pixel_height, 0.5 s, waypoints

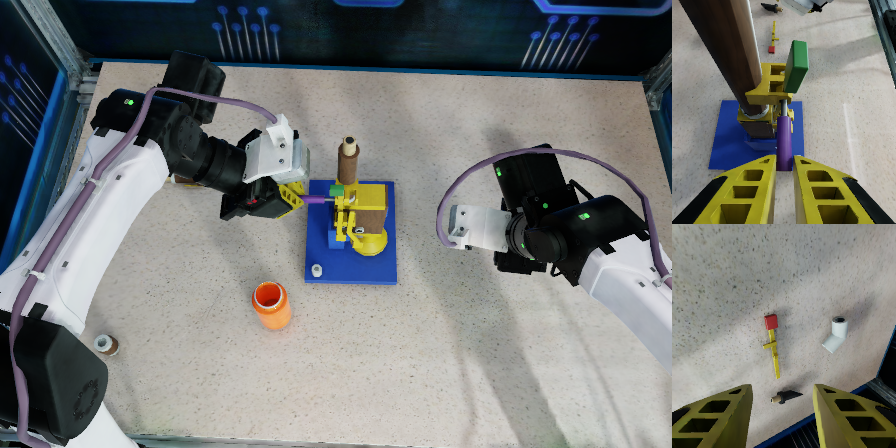R 260 681 306, 13 90 43, 10 -44 89, 38. L -51 602 322, 75 66 -2, -1 -2 -100, 9. Camera 826, 1 90 43, 100 -1 0

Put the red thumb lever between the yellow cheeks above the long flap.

R506224078450491508501 L295197224500500500491
